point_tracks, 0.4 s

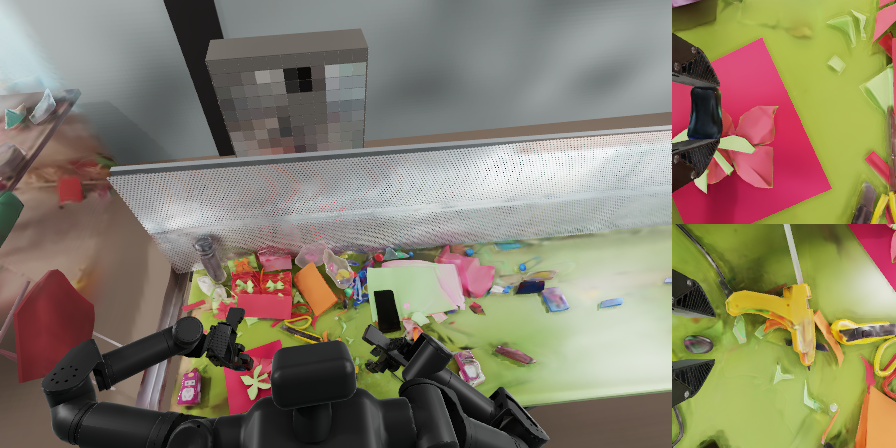R 122 452 1178, -38 41 83, 46 -69 56, 39. L -315 467 1154, 3 60 80, 100 6 -8, 50. Camera 1264, -3 -63 -77
0: (390.3, 354.5, 1.079)
1: (368.5, 366.3, 1.162)
2: (375.7, 350.4, 1.195)
10: (230.9, 354.7, 1.057)
11: (250.9, 366.5, 1.151)
12: (230.3, 364.5, 1.156)

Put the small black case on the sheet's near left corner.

0: (390.3, 354.5, 1.079)
1: (368.6, 366.1, 1.162)
2: (375.6, 350.5, 1.194)
10: (226.5, 378.7, 1.036)
11: (245.2, 390.2, 1.127)
12: (228.3, 386.5, 1.136)
